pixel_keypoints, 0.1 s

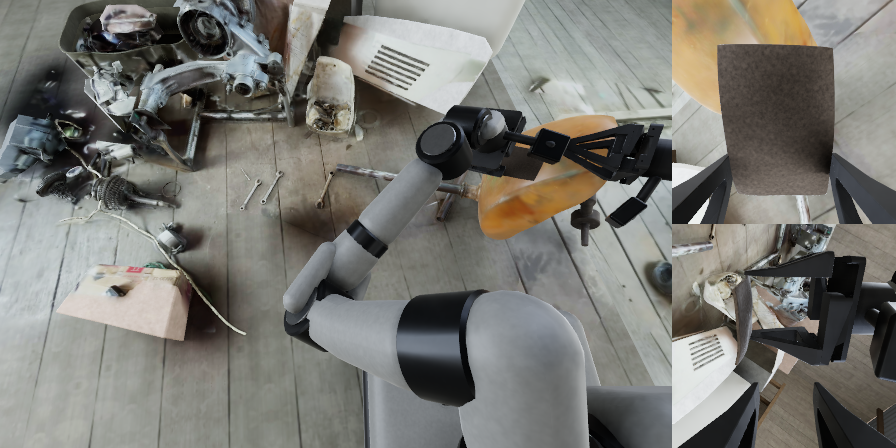R 389 -124 515, -80 -28 54, -53 -12 -84, 34. L 314 -126 597, 60 22 76, -40 92 5, 59. Camera 909, -2 -41 -91

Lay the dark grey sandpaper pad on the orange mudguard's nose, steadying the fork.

R834406500733396504737379496 L655339449664410456677353456
